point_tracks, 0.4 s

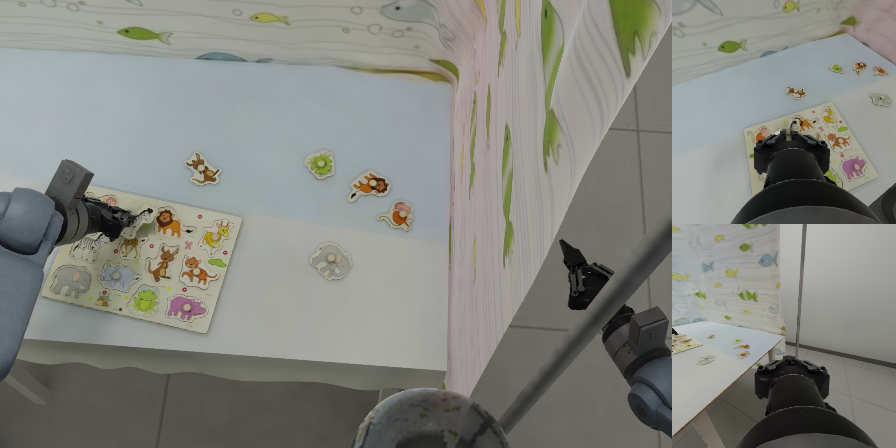R 361 33 1420, -33 -69 65, 94 -31 15, 0. L -349 -13 1511, 27 -3 96, 84 49 -22, 11. Camera 1425, 0 -41 -91
0: (602.3, 300.3, 1.342)
1: (557.2, 246.4, 1.419)
2: (568.5, 242.5, 1.422)
10: (91.8, 218.2, 1.396)
11: (137.2, 220.7, 1.507)
12: (122.4, 211.7, 1.515)

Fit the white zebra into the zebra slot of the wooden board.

0: (602.3, 300.4, 1.342)
1: (557.2, 246.6, 1.419)
2: (568.5, 242.7, 1.422)
10: (52.0, 241.7, 1.390)
11: (91.4, 237.2, 1.506)
12: (80.8, 233.4, 1.509)
